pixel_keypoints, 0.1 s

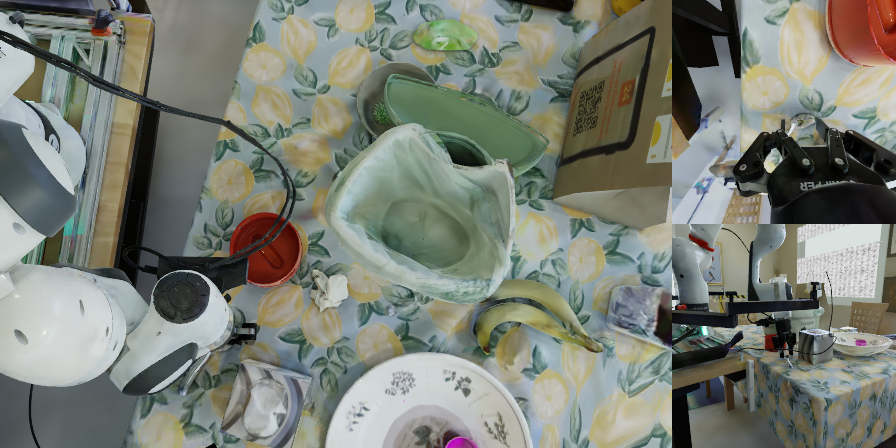R -196 198 1227, -1 32 95, 100 2 1, 58. Camera 1265, 0 -14 -99

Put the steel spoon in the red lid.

R377656508367675507409676507
